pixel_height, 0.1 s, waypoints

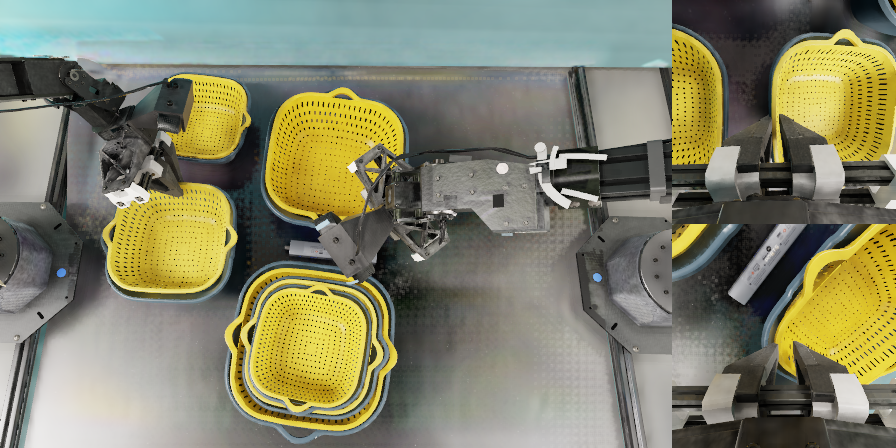R 83 633 222, -15 96 23, -60 -27 76, 13. L -213 645 253, 40 87 -28, -3 -29 -96, 4. Camera 716, 3 96 29, 100 -3 0

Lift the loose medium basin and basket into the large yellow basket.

R380204083499500500502 L177185071500501500496
